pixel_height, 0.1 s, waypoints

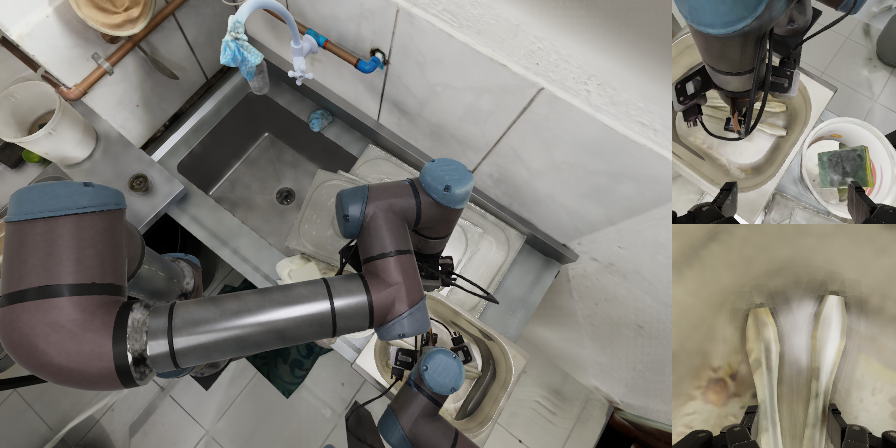R 228 958 -82, 13 99 -3, 23 0 97, 58. L 147 735 87, -3 93 -37, -100 0 8, 88. Camera 998, 0 96 29, 100 0 0

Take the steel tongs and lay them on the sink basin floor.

R426362066500500500459 L406285263500499500500
